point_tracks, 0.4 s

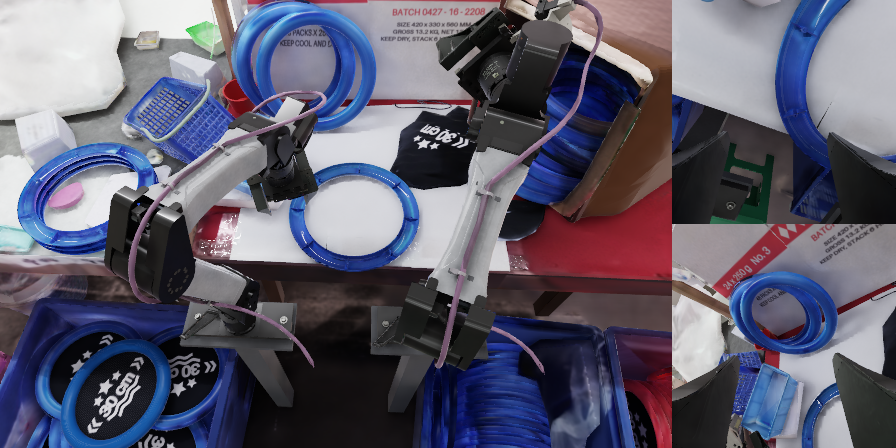R 197 -271 703, -11 -77 62, 74 35 57, 72. L -102 -44 904, -7 20 98, 94 -31 13, 74. Camera 867, -3 -54 -84
0: (483.1, 99.7, 0.628)
1: (441.5, 38.0, 0.676)
2: (475.2, 70.9, 0.729)
10: (284.0, 186.1, 0.786)
11: (308.4, 196.0, 0.910)
12: (264.9, 209.7, 0.898)

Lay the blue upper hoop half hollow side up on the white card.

done
